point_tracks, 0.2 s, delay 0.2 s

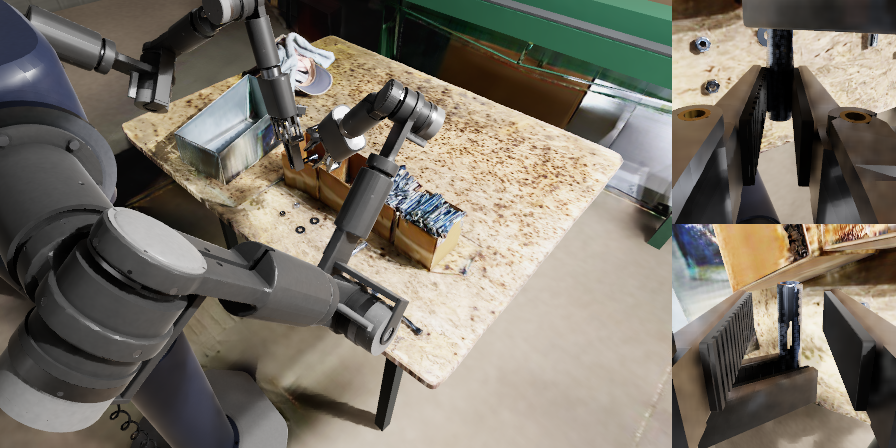R -51 -154 975, -39 13 91, 45 89 7, 35. L -90 -138 968, 21 85 49, 55 31 -78, 12. Camera 766, 0 -69 -72
0: (334.4, 139.7, 0.865)
1: (308.0, 145.0, 0.973)
2: (319.2, 166.9, 0.977)
10: (281.6, 110.1, 0.910)
11: (299.5, 163.8, 0.956)
12: (292.7, 161.0, 0.981)

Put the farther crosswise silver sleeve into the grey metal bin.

0: (343.2, 133.0, 0.825)
1: (314.2, 138.3, 0.932)
2: (326.8, 163.2, 0.936)
10: (270.1, 92.8, 0.942)
11: (287.4, 145.3, 0.991)
12: (281.6, 143.1, 1.013)
